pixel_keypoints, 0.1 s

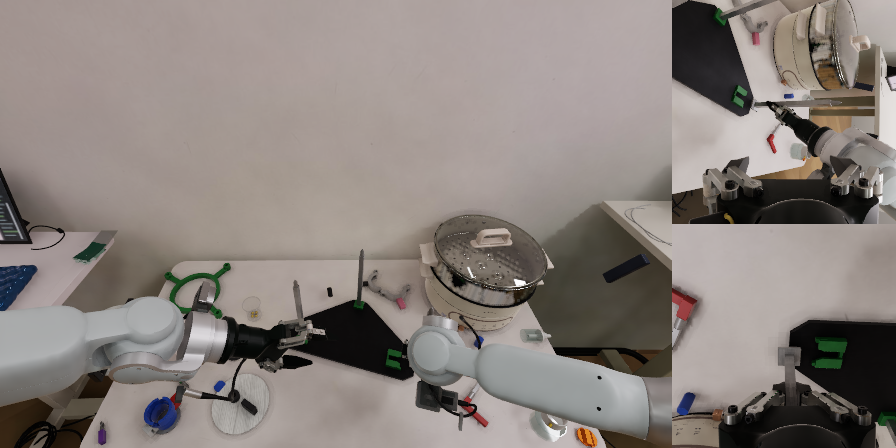R 207 322 791, 14 35 92, -97 -15 21, 12. L -24 233 580, 82 29 49, 54 -69 -49, 90. Camera 833, -1 -76 -65

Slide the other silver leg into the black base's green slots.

R583692501582691503574689500 L431675505507662502477708501
